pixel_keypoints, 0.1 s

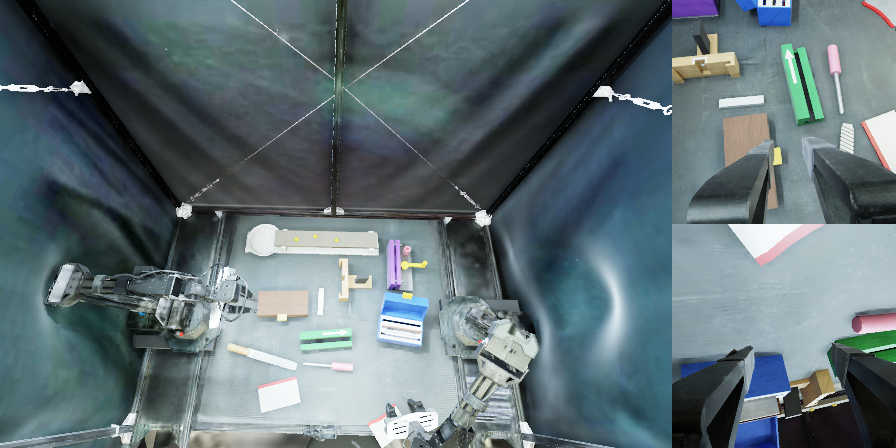R 179 531 1039, -27 -7 96, -96 4 -27, 50. L -221 216 935, 75 32 58, -6 90 -43, 18. Camera 1239, 2 -44 -90

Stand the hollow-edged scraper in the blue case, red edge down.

R583810499567764495550768489 L376606500417632498420607502
